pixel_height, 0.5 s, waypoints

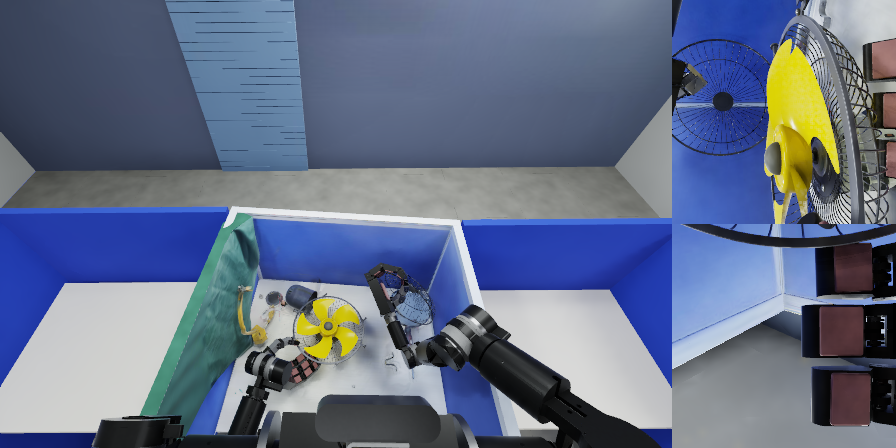R 256 1062 689, 36 33 87, -16 -90 41, 10, tips -20 93 160, -34 105 136, -40 120 107, -37 139 83. L -141 1307 498, -2 38 93, -76 -61 23, 59, tips -26 -97 157, -15 -162 173, -21 -184 148, -29 -195 116. Camera 1421, 0 75 66, 100 1 0

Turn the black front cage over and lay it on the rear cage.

R396276400520488482499t500500500m500500500r500500500 L303347114500500500499t499500500i500500500m500500500r500499500
